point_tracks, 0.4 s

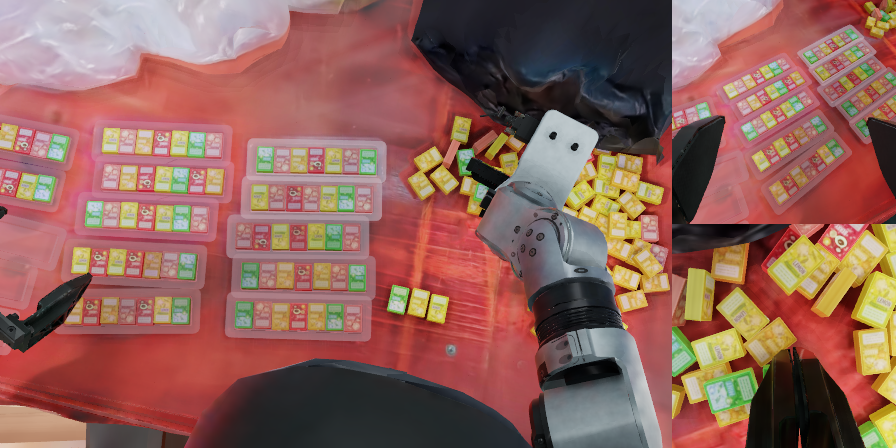R 182 -23 810, 23 -16 96, 85 51 -12, 0. L -225 20 629, 51 -47 71, 79 58 -19, 82. Camera 799, 0 -22 -98
0: (521.0, 218.7, 0.695)
1: (514.5, 194.6, 0.811)
2: (532.6, 205.0, 0.809)
10: (-105.0, 342.6, 0.544)
11: (87.0, 291.2, 0.620)
12: (-11.2, 211.8, 0.639)

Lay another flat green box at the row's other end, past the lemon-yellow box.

0: (513.1, 224.8, 0.691)
1: (507.8, 198.0, 0.807)
2: (526.2, 208.2, 0.805)
10: (-104.9, 342.6, 0.544)
11: (87.1, 291.3, 0.620)
12: (-11.0, 211.8, 0.639)
